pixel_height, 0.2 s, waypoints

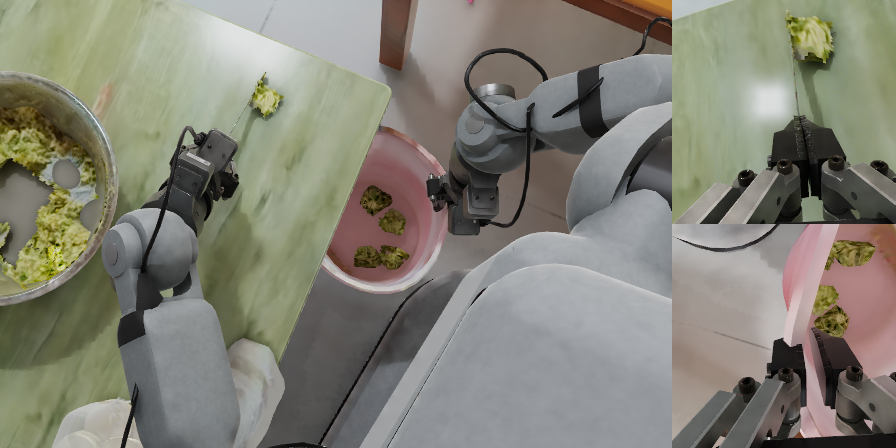R 164 1292 247, -14 99 -9, -99 -14 -2, 11. L -157 1152 315, 16 77 62, 87 18 -45, 1. Camera 1707, 0 99 17, 100 0 0

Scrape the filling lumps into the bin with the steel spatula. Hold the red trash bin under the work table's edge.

R440208415500500500489 L245153552497509493499
